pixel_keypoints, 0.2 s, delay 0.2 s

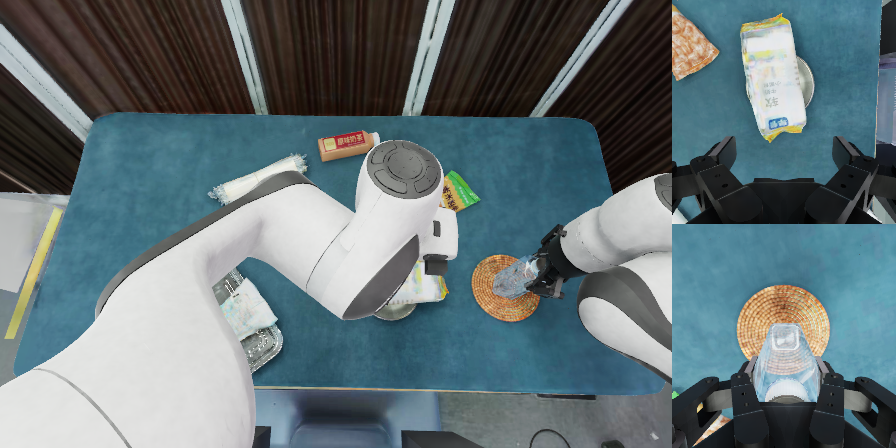R 383 93 722, -4 38 93, -34 87 -37, 46. L 75 73 645, 4 38 92, -9 92 -37, 85. Camera 843, -1 -37 -93

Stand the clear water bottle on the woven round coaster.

R732543512698561501696580522 L549528500542610498545518501
